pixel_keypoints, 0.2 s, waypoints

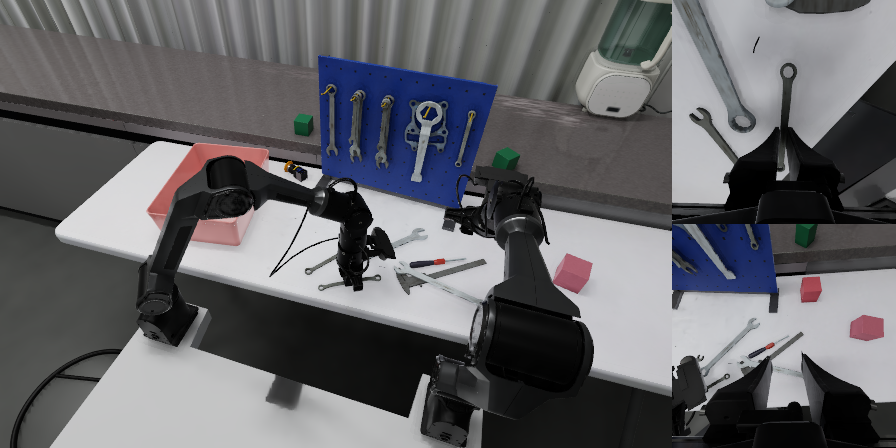R 294 9 779, 17 18 97, 95 22 -21, 36. L 31 132 915, -2 71 70, 21 69 -69, 8. Camera 765, 0 -70 -72

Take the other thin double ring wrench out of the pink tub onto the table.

R657489501629502501660512500 L517532500518592496514571507
